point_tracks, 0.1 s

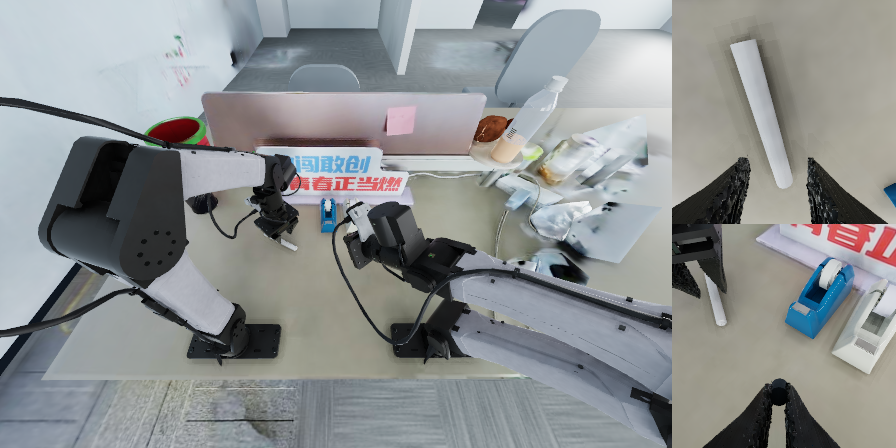R 32 40 536, -52 -10 85, 78 -45 43, 11. L -156 34 618, -1 59 81, 66 -60 45, 39. Camera 567, 0 -58 -81
0: (381.7, 249.1, 0.434)
1: (343.9, 242.6, 0.529)
2: (353.2, 236.7, 0.542)
10: (274.0, 208.9, 0.522)
11: (290.9, 229.2, 0.631)
12: (275.3, 241.8, 0.605)

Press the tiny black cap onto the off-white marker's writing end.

0: (381.8, 249.1, 0.434)
1: (345.7, 241.5, 0.531)
2: (351.6, 237.8, 0.540)
10: (273.7, 207.1, 0.510)
11: (293.3, 232.6, 0.611)
12: (272.7, 238.4, 0.598)
